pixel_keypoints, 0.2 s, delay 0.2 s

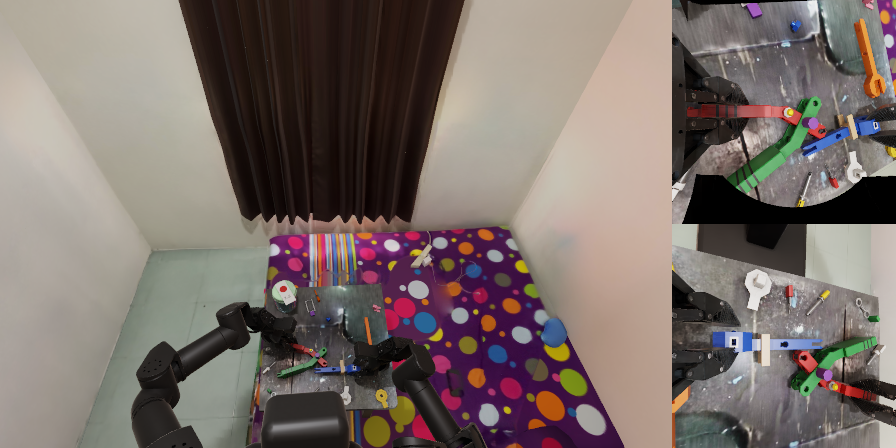R 73 529 1254, -53 58 62, -8 -76 65, 27. L -163 468 1307, 48 65 59, -23 74 -63, 16. Camera 1335, 2 -65 -76

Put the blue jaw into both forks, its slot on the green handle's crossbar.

R538695503520715511519707498 L439662500456688504458680497
